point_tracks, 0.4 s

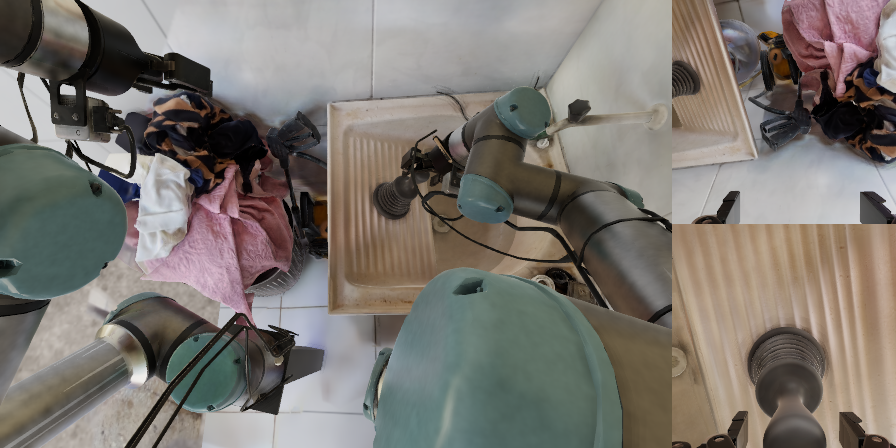R 192 -109 764, -26 16 95, -94 -26 -21, 69. L -219 -192 463, 18 -15 97, -98 -12 16, 88. Camera 769, -9 -36 -93
0: (448.9, 158.7, 0.650)
1: (435.5, 182.3, 0.774)
2: (401.6, 171.4, 0.755)
10: (107.7, 58.3, 0.346)
11: (146.6, 85.8, 0.471)
12: (215.8, 89.7, 0.454)

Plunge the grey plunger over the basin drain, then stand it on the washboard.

0: (457.4, 153.2, 0.623)
1: (445.9, 180.0, 0.749)
2: (403.4, 166.2, 0.726)
